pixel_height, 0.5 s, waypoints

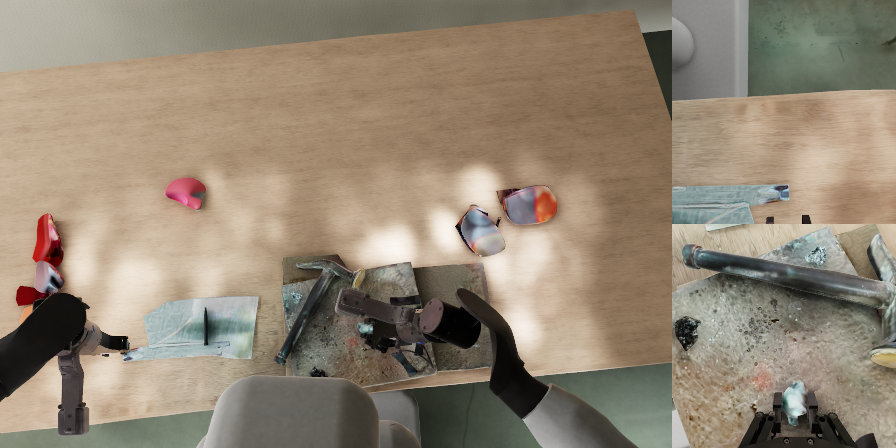R 44 1191 226, -48 87 14, 28 0 96, 23. L -444 1172 183, 0 100 0, -100 0 -8, 27. Camera 1239, -2 94 35, 100 2 0

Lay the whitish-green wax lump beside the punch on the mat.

R370326077500500500477 L114350067500500500501
